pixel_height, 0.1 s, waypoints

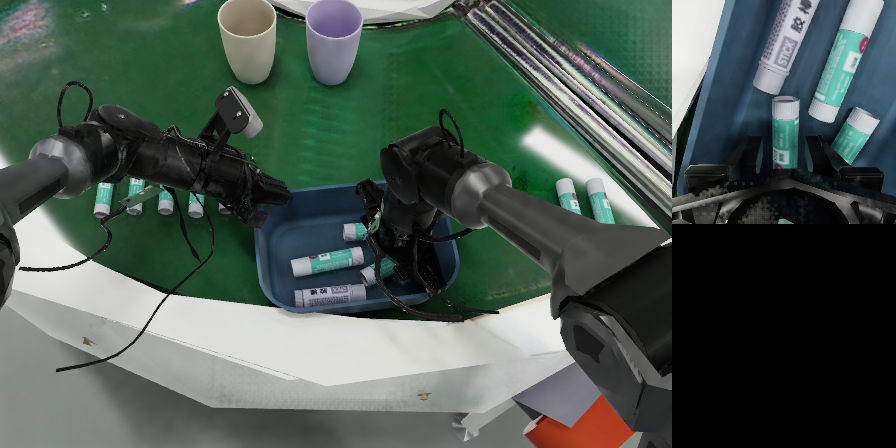R 109 695 324, 0 100 -1, -51 1 86, 36. L -36 663 398, 78 61 12, -40 33 86, 3. Camera 730, 5 88 47, 100 -6 0

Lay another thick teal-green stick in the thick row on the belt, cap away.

R391263025500501500501 L277192067500501501497
